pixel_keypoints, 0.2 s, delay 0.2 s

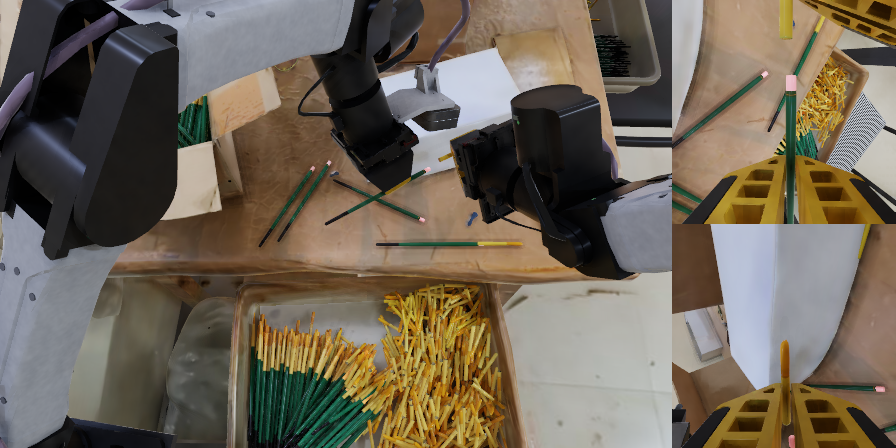R 155 -86 613, -30 -37 88, 32 83 45, 4. L 65 -51 603, 35 65 67, 39 55 -74, 5. Camera 651, -7 -41 -91

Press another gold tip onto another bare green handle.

R686441501623387502627408499 L522317500557444503550431497
